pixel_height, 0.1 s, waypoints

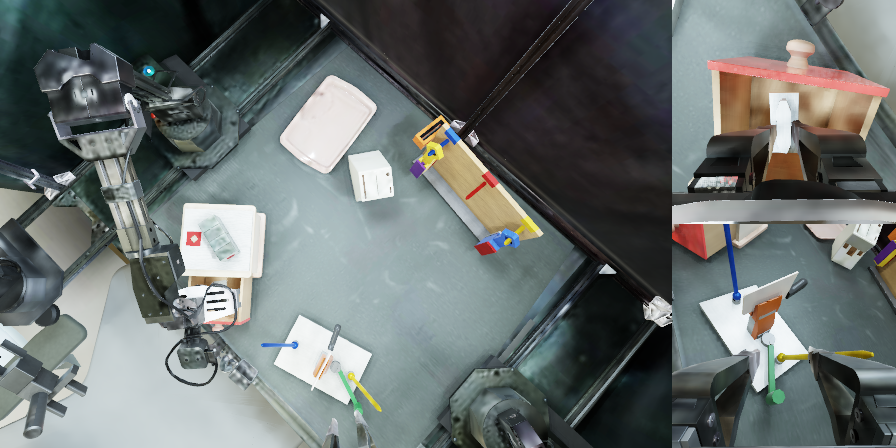R 22 744 -261, -13 59 79, 87 -32 38, 41. L -243 808 -35, 9 100 2, -99 9 -10, 13. Camera 885, 0 99 14, 100 0 0

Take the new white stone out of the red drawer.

R324411227518481492501 L209302148497503500487
